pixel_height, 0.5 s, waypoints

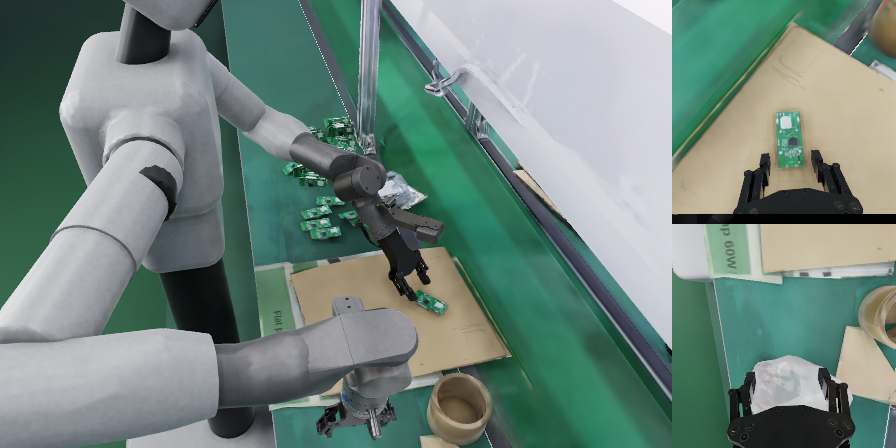R 28 728 373, -4 98 20, 98 0 20, 72. L 169 830 722, 51 78 -37, -58 0 -81, 48. Camera 869, 0 67 74, 100 0 0

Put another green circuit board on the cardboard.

R355423142500500500500 L402259066493477503494
